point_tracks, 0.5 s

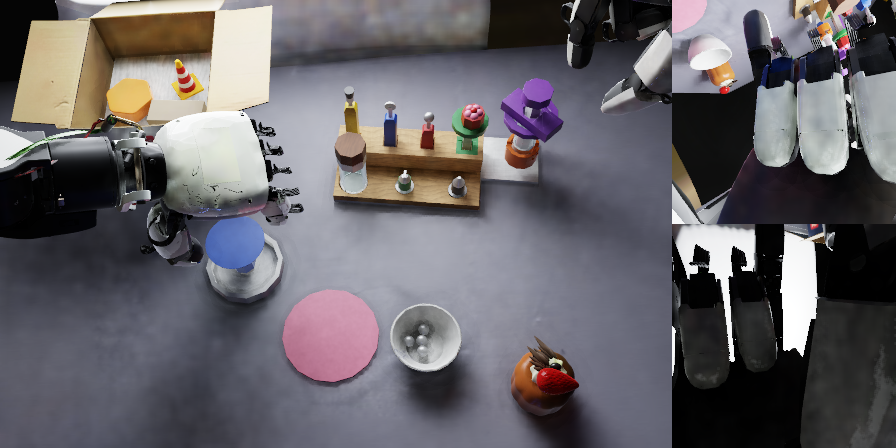R 229 -129 624, -67 58 47, 38 80 -46, 38, tips 40 103 69, 43 40 74, 22 73 5, 37 71 -9, 48 71 -25. L -99 5 703, 30 79 54, 91 -40 8, 68, tips 42 -119 73, 42 -26 77, 22 -72 11, 34 -72 -3, 47 -70 -18. Camera 712, -8 -47 -88
0: (723.7, -25.1, 0.568)
1: (580.1, 54.1, 0.638)
2: (616.0, 100.7, 0.611)
3: (0.040, 0.103, 0.069)
4: (0.043, 0.040, 0.074)
5: (0.022, 0.073, 0.005)
6: (0.037, 0.071, -0.009)
7: (0.048, 0.071, -0.025)
10: (186.2, 123.9, 0.638)
11: (277.3, 211.3, 0.706)
12: (194.3, 247.1, 0.699)
13: (0.042, -0.119, 0.073)
14: (0.042, -0.026, 0.077)
15: (0.022, -0.072, 0.011)
16: (0.034, -0.072, -0.003)
17: (0.047, -0.070, -0.018)

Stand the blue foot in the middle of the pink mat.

0: (723.9, -25.0, 0.568)
1: (578.5, 51.9, 0.639)
2: (618.1, 103.2, 0.610)
3: (0.040, 0.102, 0.069)
4: (0.043, 0.041, 0.074)
10: (187.1, 121.9, 0.650)
11: (274.0, 211.0, 0.720)
12: (184.8, 244.9, 0.709)
